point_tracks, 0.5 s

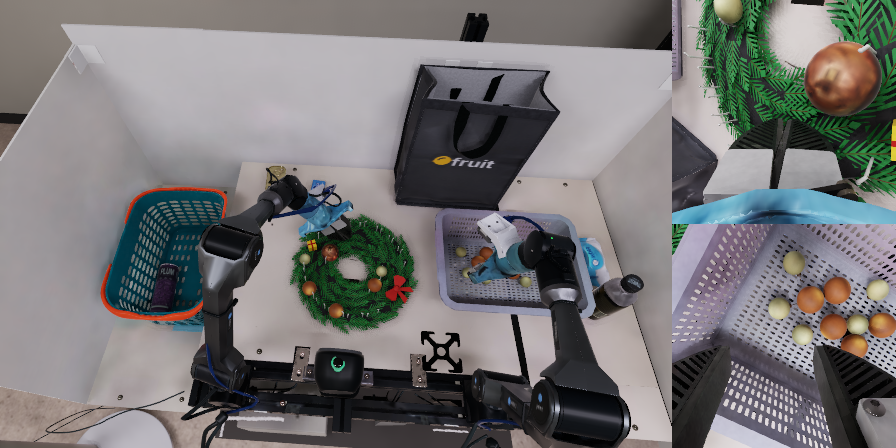R 349 97 900, -6 22 97, 89 -43 15, 55. L 25 30 1075, 59 45 67, -80 42 42, 0. Camera 974, 1 -51 -86
0: (514.7, 259.6, 0.783)
1: (474.7, 273.8, 0.895)
2: (502.1, 259.0, 0.906)
10: (318.0, 214.5, 0.994)
11: (342.3, 236.3, 1.079)
12: (348.2, 233.3, 1.071)

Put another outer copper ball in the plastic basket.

0: (446.1, 265.6, 0.773)
1: (409.3, 287.9, 0.869)
2: (434.0, 270.4, 0.896)
10: (316.4, 220.9, 1.013)
11: (338.6, 243.3, 1.098)
12: (344.6, 240.5, 1.091)
